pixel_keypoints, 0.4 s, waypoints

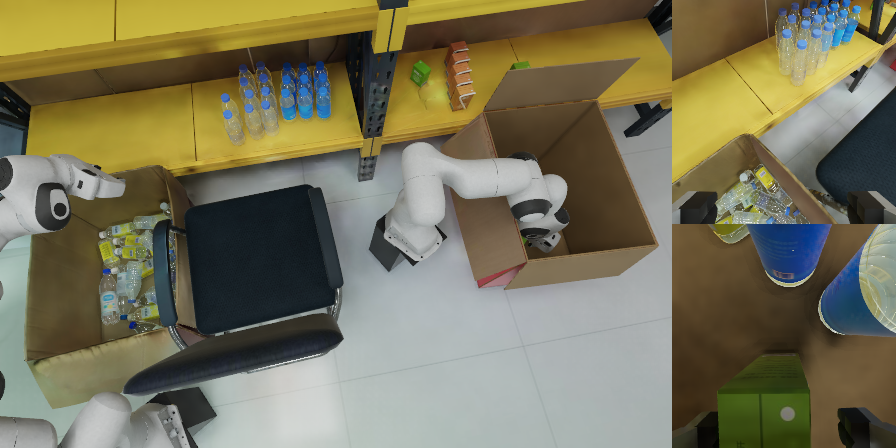R 830 67 1712, -6 35 93, 77 61 -18, 62. L -644 -139 1092, 24 -12 96, 88 44 -17, 73. Camera 1734, 0 -34 -94

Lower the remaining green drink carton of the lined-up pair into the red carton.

R715483413687489419708507420 L236427500288438499260416501
